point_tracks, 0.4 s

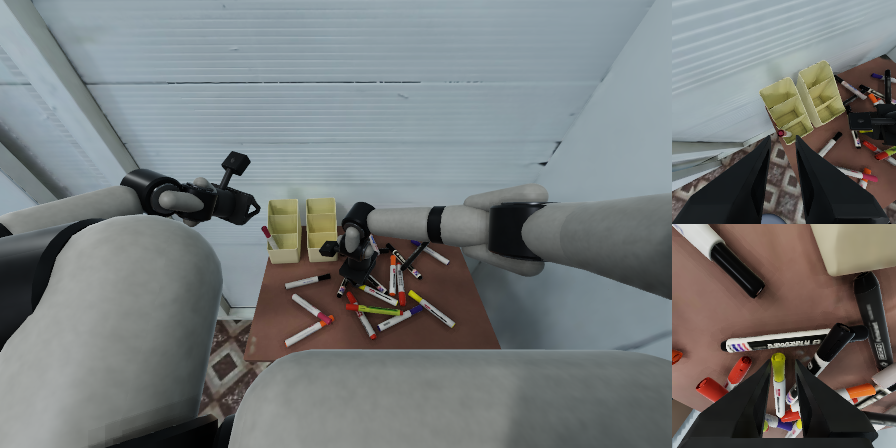R 61 157 712, 3 69 73, 50 -64 59, 29. L -205 -40 618, 31 3 95, 90 31 -31, 29. Base. Camera 641, 0 -70 -72
0: (359.5, 254.5, 0.625)
1: (353.8, 287.3, 0.698)
2: (361.7, 273.7, 0.727)
10: (213.6, 202.0, 0.504)
11: (259.7, 210.6, 0.610)
12: (243.6, 204.7, 0.625)
base: (0.000, 0.000, 0.000)

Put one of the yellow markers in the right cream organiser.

0: (359.0, 255.9, 0.625)
1: (355.7, 284.6, 0.706)
2: (358.8, 279.1, 0.718)
10: (213.5, 202.0, 0.504)
11: (259.9, 210.7, 0.610)
12: (243.4, 204.6, 0.625)
